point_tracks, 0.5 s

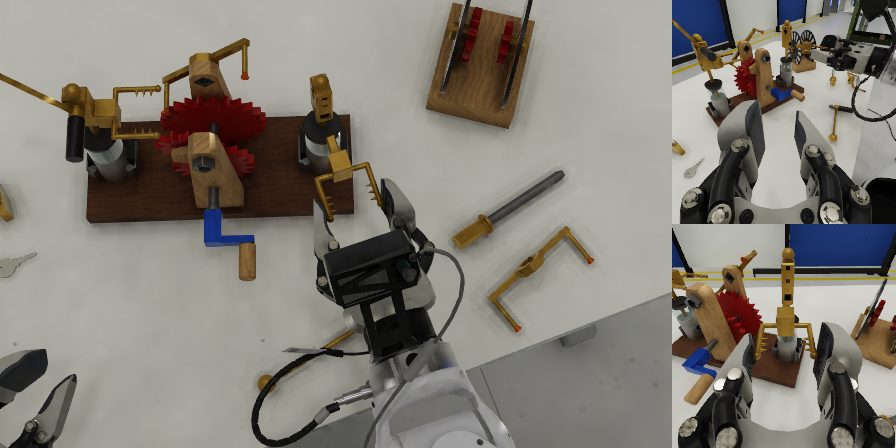R 14 -21 829, -32 -90 29, 95 -31 8, 55. L -227 119 756, 62 -76 21, 79 58 -19, 29. Camera 925, 0 -31 -95
0: (397.7, 329.3, 0.795)
1: (310.6, 213.5, 0.826)
2: (392.5, 187.2, 0.832)
10: (-55.9, 497.5, 0.731)
11: (73.0, 392.8, 0.751)
12: (27.6, 354.5, 0.761)

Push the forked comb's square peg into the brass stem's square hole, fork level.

0: (388.7, 314.1, 0.799)
1: (327.9, 190.9, 0.833)
2: (365.6, 180.1, 0.836)
10: (-56.4, 498.3, 0.731)
11: (72.5, 393.5, 0.752)
12: (27.1, 355.3, 0.762)
